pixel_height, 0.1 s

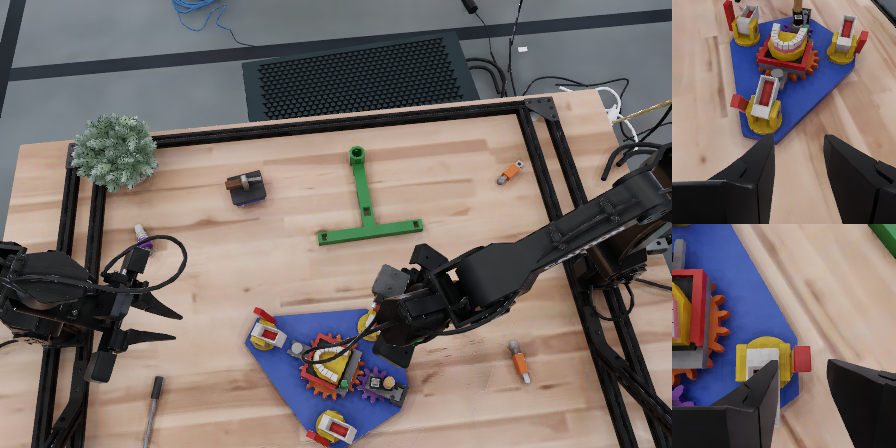R 68 796 217, -46 86 22, 41 -1 91, 27. L -248 719 166, 79 60 -12, -14 -1 -99, 24. Camera 884, -1 91 41, 100 2 0

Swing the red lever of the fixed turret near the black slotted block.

R385305084500500500499 L170327165500500500499
